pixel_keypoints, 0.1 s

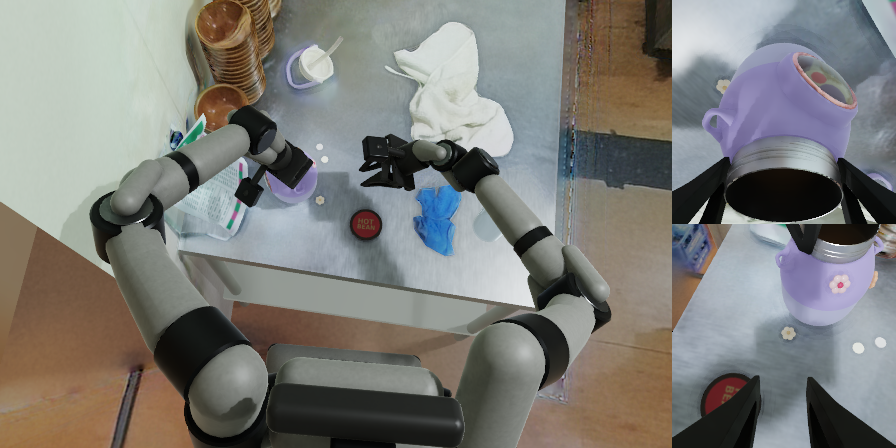R 60 -96 1178, -75 27 60, -9 -95 31, 29. L -98 -118 1190, 13 13 98, -79 -59 18, 66. Camera 1224, 1 -31 -95

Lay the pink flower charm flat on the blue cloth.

R557385528507428515504399513 L439394503445406499461424505
